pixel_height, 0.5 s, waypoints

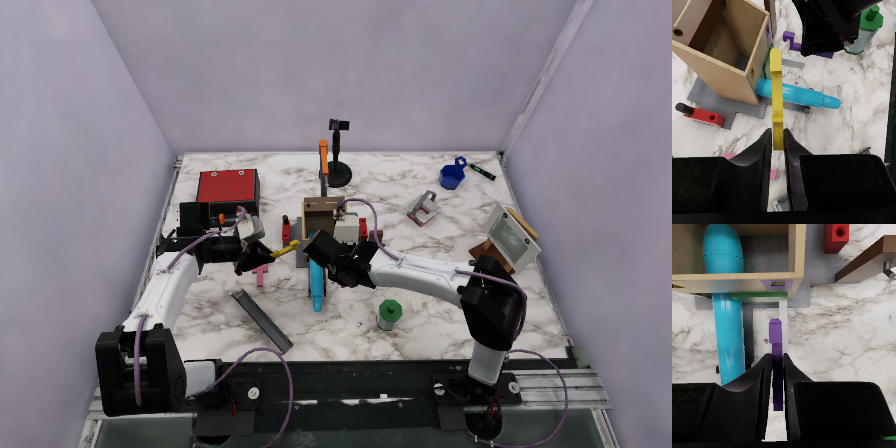R 30 852 441, -3 75 66, 100 0 5, 10. L -144 779 431, 87 39 29, 31 0 -95, 9. Camera 954, 1 83 56, 100 -2 0

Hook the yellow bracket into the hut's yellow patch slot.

R342264107501500500490 L270256175500500500491
